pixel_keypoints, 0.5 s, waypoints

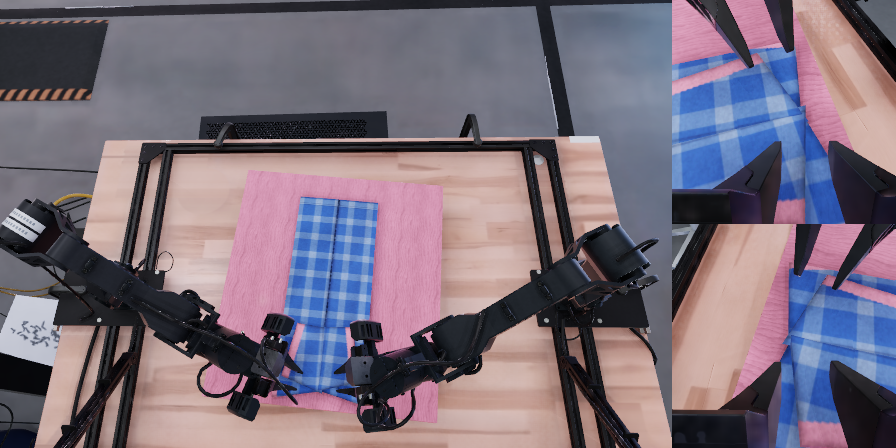R 11 277 872, -72 36 59, -12 -91 40, 26. L -76 275 878, 71 50 48, -35 86 -37, 26. Camera 1043, -3 -41 -91

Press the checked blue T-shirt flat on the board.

R566745470510767482513722485 L392718470448760481453716486
